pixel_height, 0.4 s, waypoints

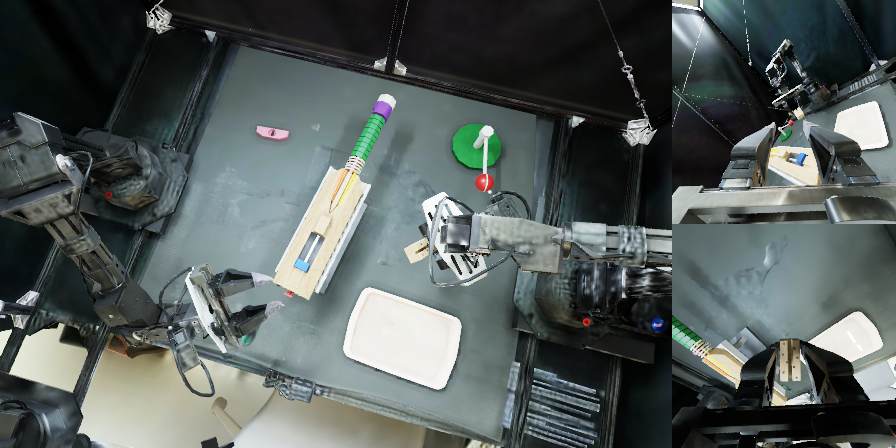R 177 779 166, -5 99 16, 44 16 -88, 28. L -104 698 69, 96 -20 18, 27 62 -73, 42. Camera 936, 0 97 25, 100 0 0

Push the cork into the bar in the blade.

R404250192497493527472 L274287261483494495501
